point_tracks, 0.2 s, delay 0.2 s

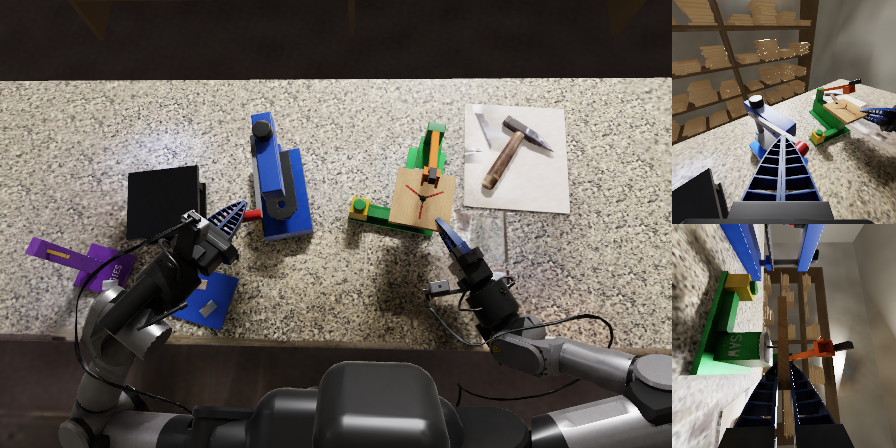R 231 -1 983, -51 -82 26, -4 -28 -96, 14. L -182 -31 852, 57 -69 45, 81 55 -20, 0. Camera 1083, -4 -28 -96
0: (472.7, 269.5, 0.952)
1: (439.2, 225.8, 1.000)
2: (442.0, 221.4, 0.967)
10: (196.5, 252.6, 0.799)
11: (245.0, 210.5, 0.850)
12: (236.9, 204.9, 0.854)

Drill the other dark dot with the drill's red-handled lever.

0: (471.8, 270.4, 0.961)
1: (439.3, 226.1, 1.002)
2: (440.9, 223.6, 0.983)
10: (196.5, 252.7, 0.799)
11: (245.1, 210.6, 0.850)
12: (237.0, 205.0, 0.854)
